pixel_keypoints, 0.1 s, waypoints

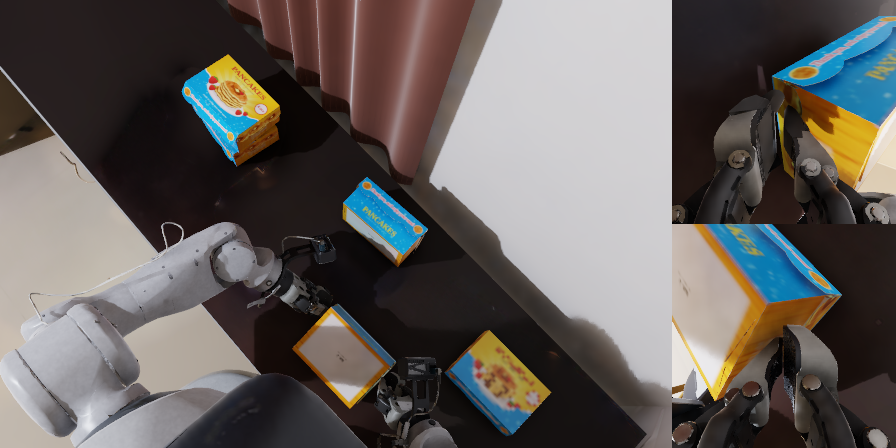R 91 305 1235, -39 -43 82, 88 10 47, 0. L -23 174 1296, 69 50 53, 31 46 -83, 0. Camera 1344, 0 -27 -96

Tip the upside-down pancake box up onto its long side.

R576799498541735498550735498 L446589498491633498488624498
